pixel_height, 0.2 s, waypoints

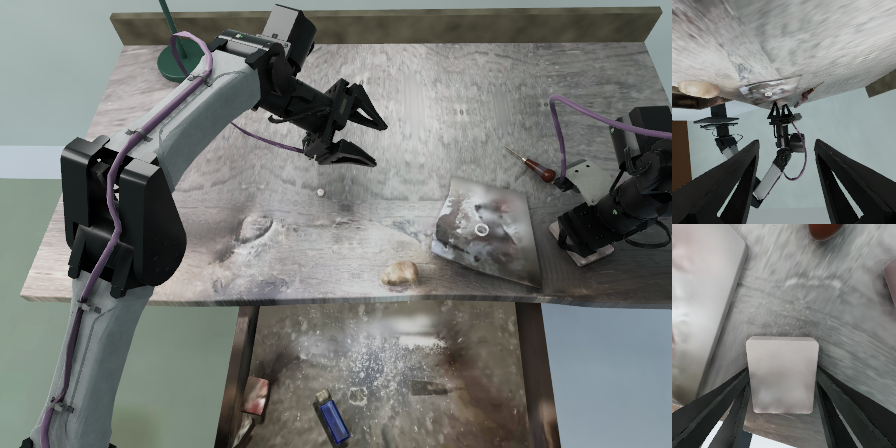R 356 656 352, -7 98 18, 91 -1 42, 60. L 30 534 449, 83 55 -13, 29 -22 93, 56. Camera 672, -4 86 50, 100 5 0

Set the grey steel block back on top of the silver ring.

R585221041507499502459 L373143138500500500501
